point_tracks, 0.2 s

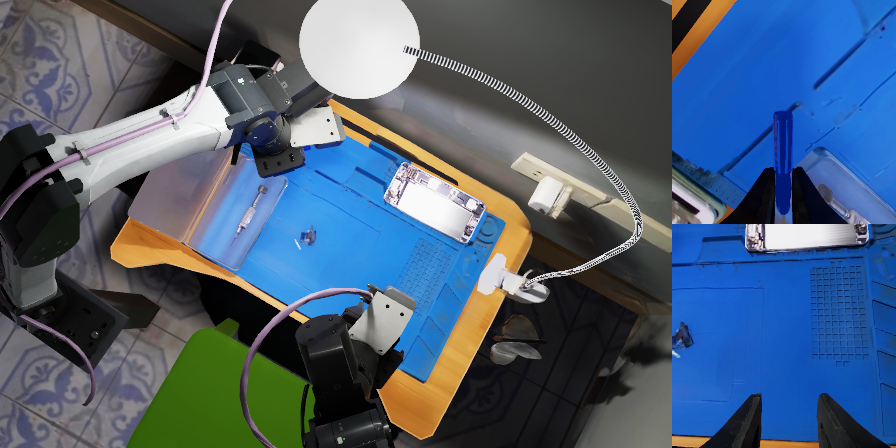R 46 126 839, 23 -44 87, 87 49 2, 28. L -76 -110 929, 14 13 98, 26 95 -16, 8. Camera 975, 0 -15 -99
0: (351.2, 372.1, 0.735)
1: (354.3, 306.9, 0.838)
2: (384.2, 323.6, 0.839)
10: (266.1, 129.7, 0.811)
11: (288.4, 160.4, 0.927)
12: (283.8, 143.3, 0.931)

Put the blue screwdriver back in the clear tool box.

0: (351.4, 371.8, 0.735)
1: (354.5, 306.7, 0.838)
2: (384.4, 323.5, 0.839)
10: (249.2, 139.4, 0.787)
11: (277.3, 160.7, 0.904)
12: (270.8, 149.4, 0.906)
